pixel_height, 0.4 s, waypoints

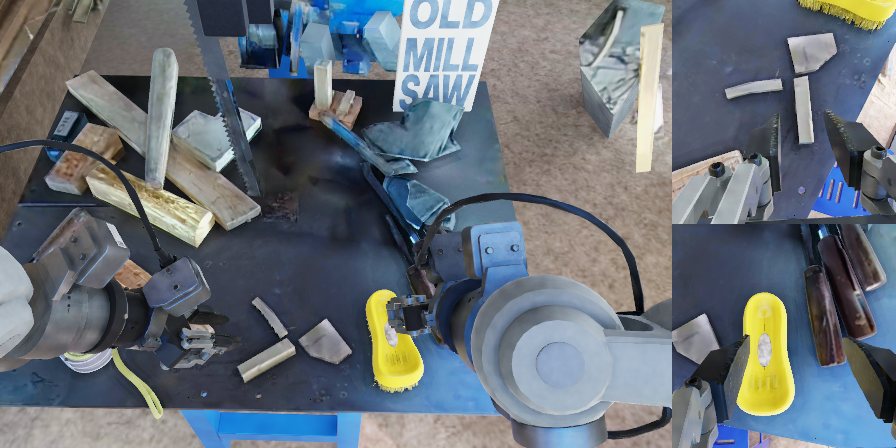R 103 585 316, -8 84 53, 99 -1 17, 63. L -125 597 284, 48 83 30, 53 -1 -85, 29. Camera 710, 0 81 59, 100 0 0

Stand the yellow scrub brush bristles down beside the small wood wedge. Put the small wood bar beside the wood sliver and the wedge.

R437297151501500501501 L211322139501499500501
